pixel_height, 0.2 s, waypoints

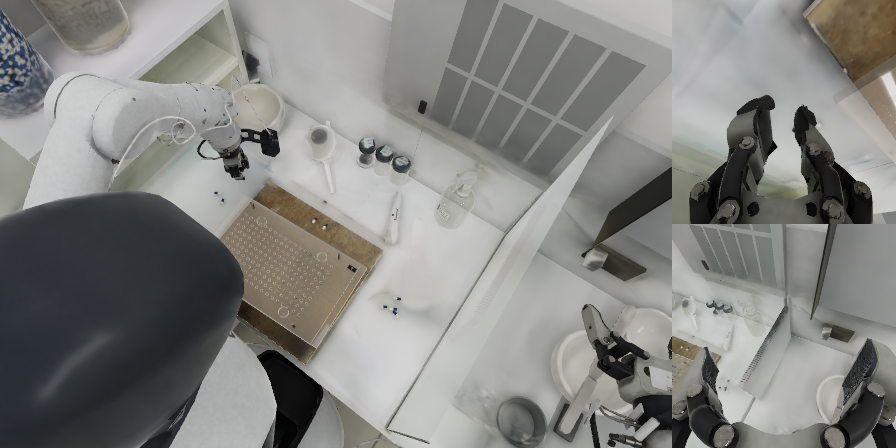R 387 525 110, 20 26 94, 98 3 -22, 120. L -261 941 578, 0 100 1, 21 1 -98, 18. Camera 999, 0 91 41, 100 0 0

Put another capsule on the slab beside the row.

L220181048498515500501
